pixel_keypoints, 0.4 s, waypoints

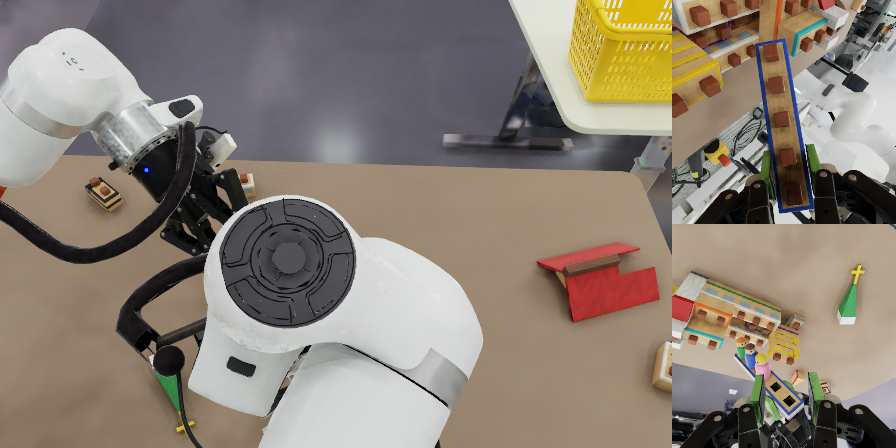R -84 99 611, -17 23 96, -89 38 -25, 43. L -127 37 716, 65 76 4, 72 -59 -37, 32. Camera 778, 0 -62 -78

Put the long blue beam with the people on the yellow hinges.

R423636470449649472392674473 L339431481406532506397542497
